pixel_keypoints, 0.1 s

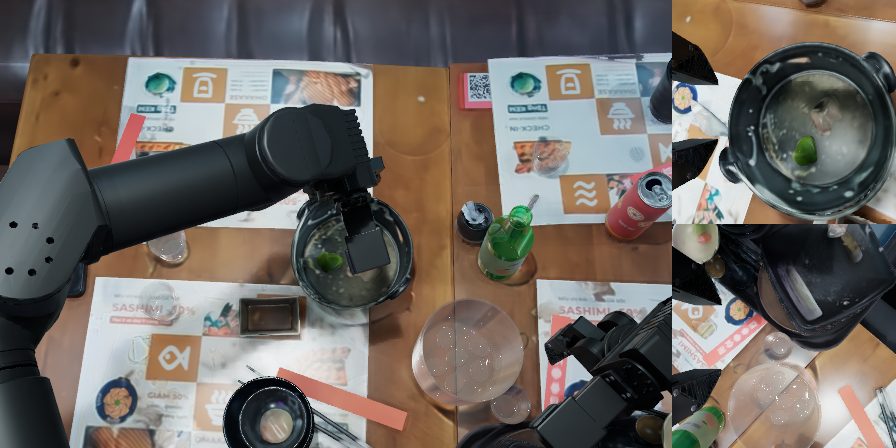R 272 169 823, 1 33 94, -66 -71 26, 59. L 9 -52 1015, 1 8 100, -96 28 -1, 51. Camera 1057, 0 -34 -94

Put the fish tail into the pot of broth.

R775697500765765499711681501 L485402532466411531517409526
